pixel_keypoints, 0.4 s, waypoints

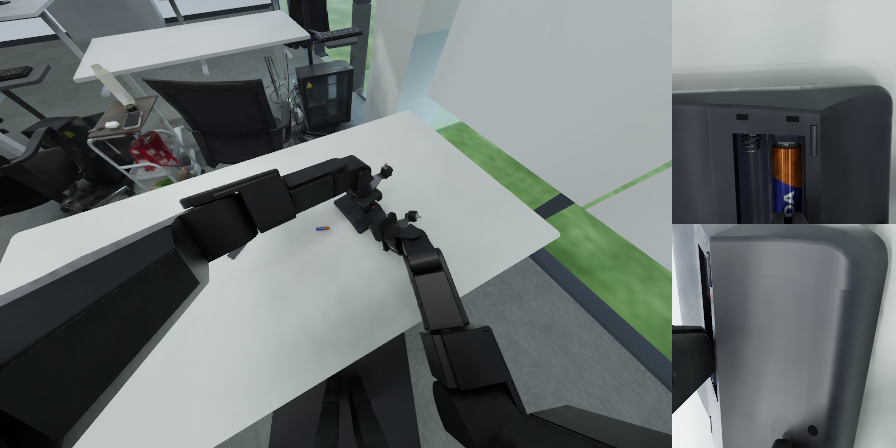R 109 -2 600, -49 -31 81, 35 79 51, 0. L 105 -54 612, 33 46 82, 53 63 -57, 3. Base. Camera 545, -1 -50 -87

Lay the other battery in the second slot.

R563521505533497506535505505 L523439493534479490528470500 B500500500
